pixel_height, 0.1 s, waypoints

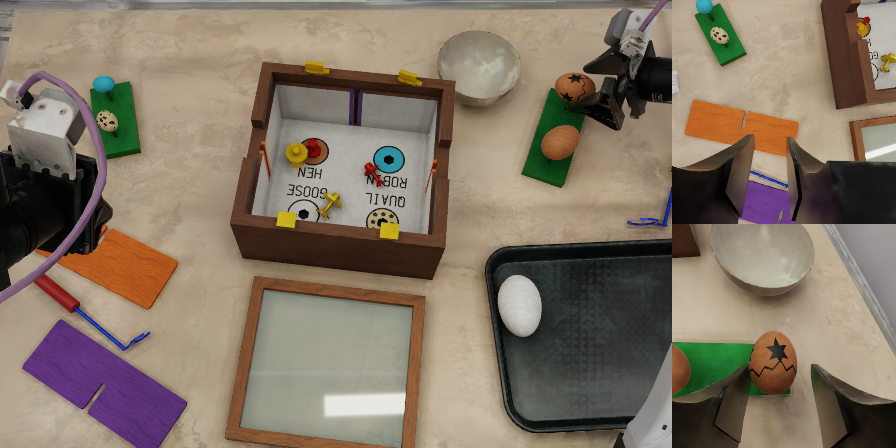R 351 790 554, -77 46 44, 39 -22 90, 57. L -271 654 308, 20 64 74, 97 1 -26, 30. Camera 855, 0 92 40, 100 0 0

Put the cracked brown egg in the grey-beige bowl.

R575088064500498503501 L089203202499500500499
